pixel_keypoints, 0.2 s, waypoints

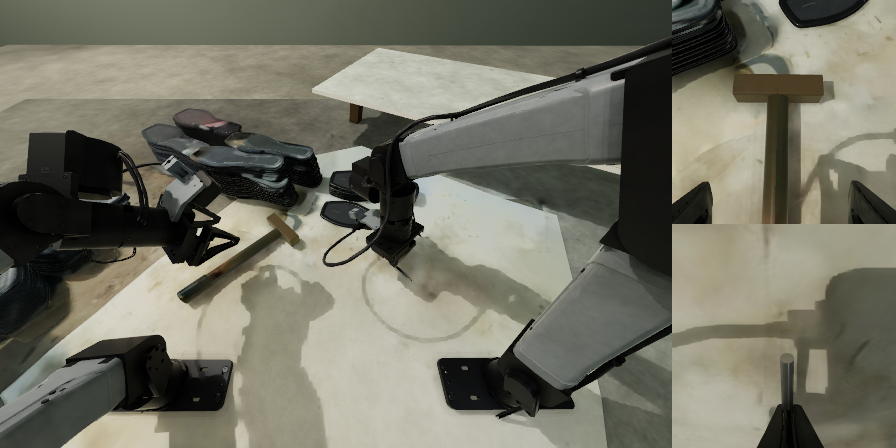R 127 81 483, 14 74 66, 76 -51 40, 4. L -213 10 407, 49 5 87, 72 55 -43, 69. Camera 463, 0 -61 -79

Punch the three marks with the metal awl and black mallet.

R556505536554566530559560523 L305501497399529495375486501
